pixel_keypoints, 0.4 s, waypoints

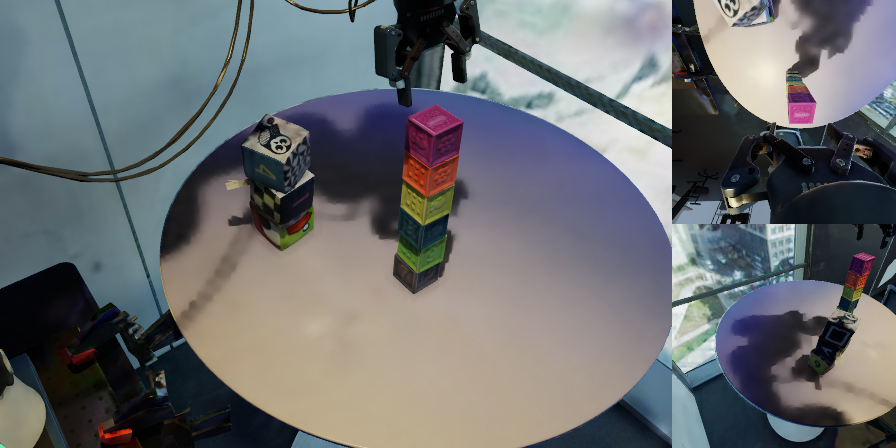R 125 -167 814, 16 83 53, 82 -41 40, 88. Camera 807, 0 -72 -69

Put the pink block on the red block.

R566147468542314466607273471
